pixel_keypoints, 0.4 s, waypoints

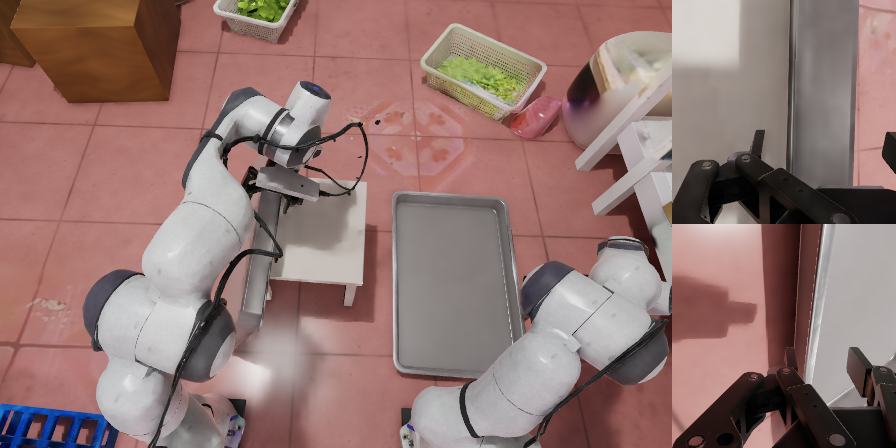R 584 172 1246, -54 0 84, -80 -31 -52, 44. L -173 -41 1035, -38 65 66, -92 -22 -32, 88. Camera 1259, 3 -45 -89

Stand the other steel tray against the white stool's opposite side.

R726592518694589518680581515 L451388446412437449459455452
